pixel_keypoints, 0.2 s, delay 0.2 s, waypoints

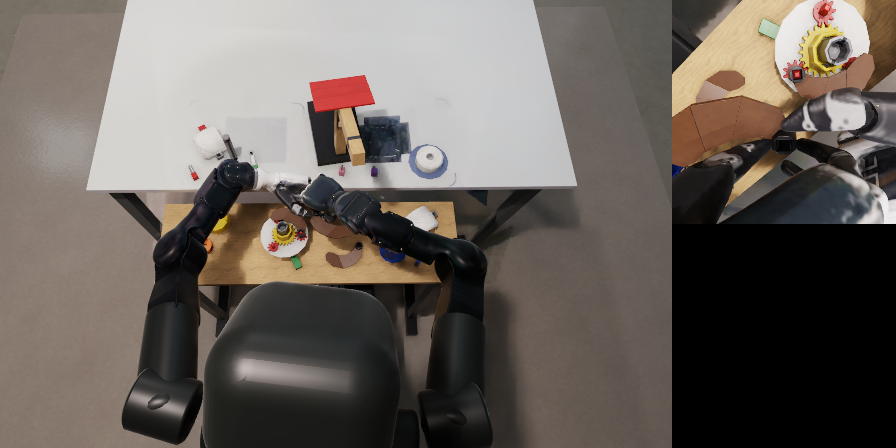R -46 -30 1099, -5 32 95, -75 -63 18, 18, tips -1 92 167, 6 135 172, -6 102 117, -26 105 118, -44 107 116. L -48 -35 1098, 68 73 1, 61 -57 55, 37, tips -6 76 181, -5 135 186, 9 98 122, 27 101 123, 45 104 119. Camera 1085, 0 -37 -93

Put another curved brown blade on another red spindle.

R482454500484486501479479498t500500500 L448428500487473499474490502t500500500i500500500
